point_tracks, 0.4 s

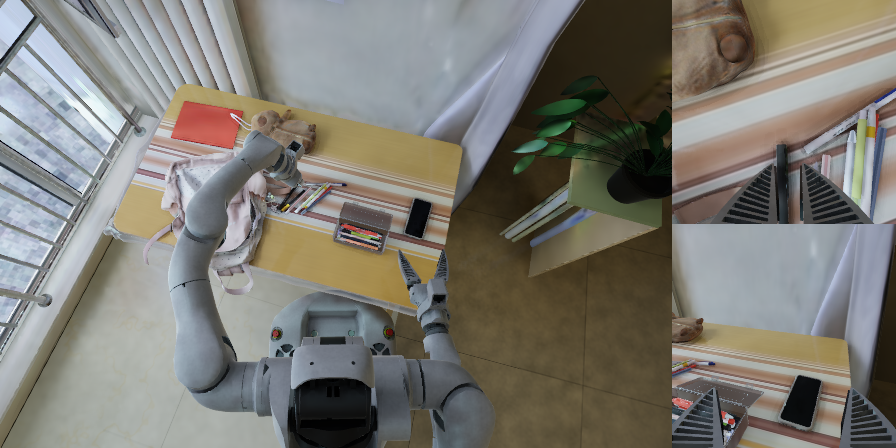R 255 89 1115, -1 -75 66, 100 -1 0, 119. L -142 -154 1364, 13 12 98, 84 51 -18, 22. Camera 1277, 1 -33 -94
0: (428.1, 288.3, 1.036)
1: (398.1, 253.8, 1.115)
2: (444.3, 253.5, 1.115)
10: (288.6, 173.5, 1.246)
11: (301.9, 184.7, 1.360)
12: (292.4, 179.1, 1.368)

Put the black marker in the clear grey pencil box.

10: (288.0, 173.5, 1.247)
11: (301.3, 184.7, 1.361)
12: (291.5, 178.9, 1.369)
